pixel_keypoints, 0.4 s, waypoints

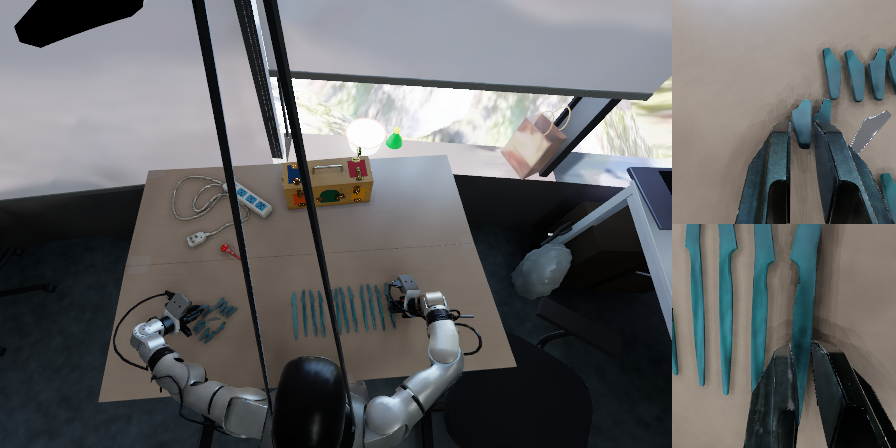R 176 260 1003, -45 27 85, 89 5 45, 11. L -414 258 982, 43 -16 89, 79 53 -29, 13. Camera 1021, 1 -47 -88

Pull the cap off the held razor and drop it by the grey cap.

R582621492551626490563624496 L325655491367636490356621494
